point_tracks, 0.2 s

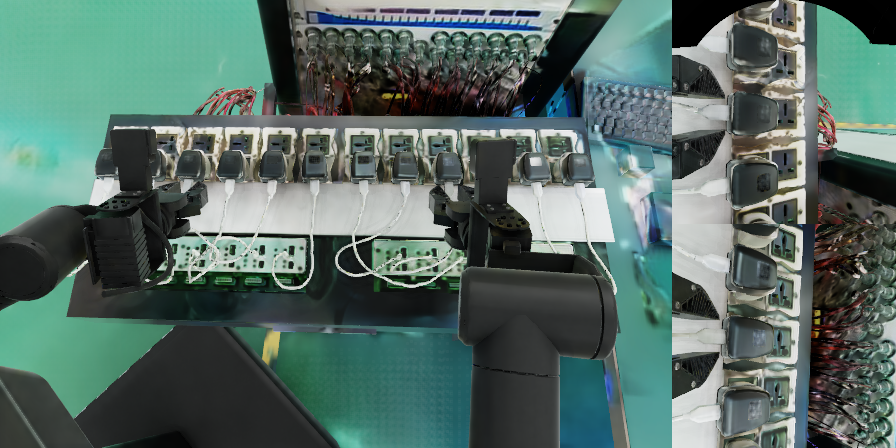R 191 -49 725, -3 -37 93, 100 -5 1, 31. L -246 -56 743, 0 -33 94, 100 0 0, 32. Camera 724, 0 -35 -94
0: (477.5, 220.5, 0.614)
1: (438.0, 194.8, 0.725)
2: (469.3, 193.2, 0.725)
10: (160.9, 212.6, 0.630)
11: (203.3, 190.3, 0.743)
12: (172.3, 190.3, 0.744)

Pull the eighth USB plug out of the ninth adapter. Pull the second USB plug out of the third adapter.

0: (476.6, 220.5, 0.614)
1: (437.3, 194.8, 0.726)
2: (468.2, 193.2, 0.726)
10: (160.7, 212.5, 0.630)
11: (202.9, 190.4, 0.743)
12: (172.6, 190.3, 0.744)
